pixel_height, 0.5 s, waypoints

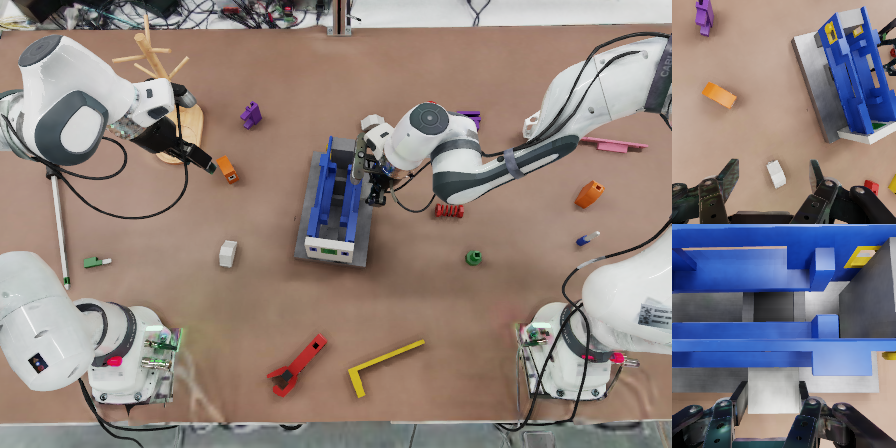R 90 959 440, -23 97 3, 12 0 99, 48. L -297 768 416, 35 94 0, 83 -31 -46, 70. Camera 1039, 0 94 34, 100 0 0

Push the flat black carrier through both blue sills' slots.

R359190092500500507460 L200165271501500500499
